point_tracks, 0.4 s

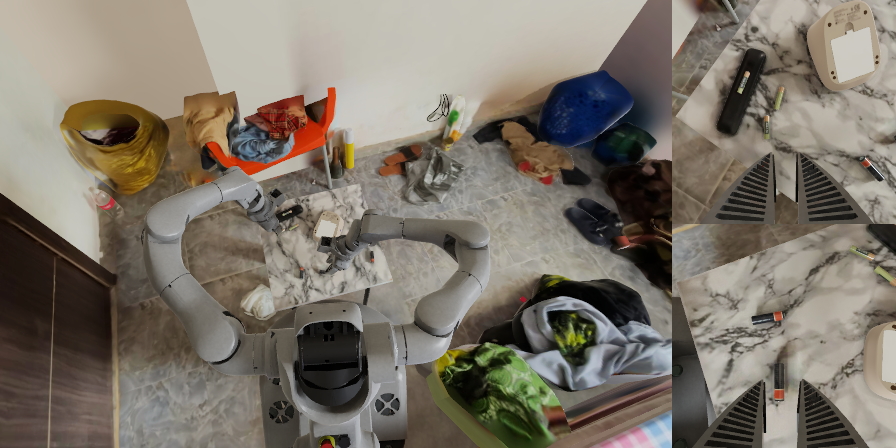R -29 162 1457, -34 41 85, 15 -87 48, 36. L -229 26 1463, 12 37 92, 75 57 -32, 24. Camera 1408, -1 -48 -87
0: (339.3, 256.1, 1.355)
1: (327.3, 273.7, 1.444)
2: (329.6, 260.1, 1.470)
10: (266.9, 218.8, 1.353)
11: (279.9, 234.2, 1.456)
12: (271.8, 227.5, 1.470)

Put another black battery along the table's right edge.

0: (337.4, 257.8, 1.354)
1: (325.4, 275.2, 1.443)
2: (328.1, 261.3, 1.470)
10: (266.9, 218.8, 1.353)
11: (280.1, 234.3, 1.456)
12: (271.5, 227.3, 1.471)
